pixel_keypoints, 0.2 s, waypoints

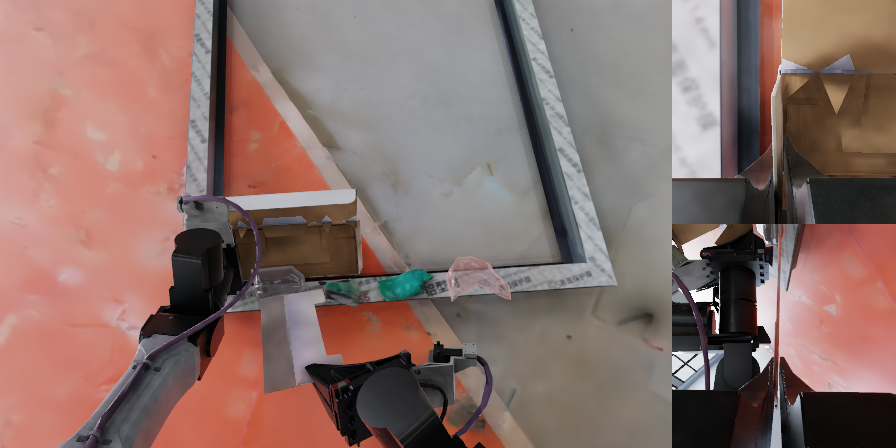R -20 177 576, -44 -29 85, 12 92 38, 2. L -182 60 802, -4 -45 89, 100 -7 1, 2. Camera 810, 0 -38 -93

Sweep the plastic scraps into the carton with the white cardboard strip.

R529782516480683514481700511 L380616500398552500388554500
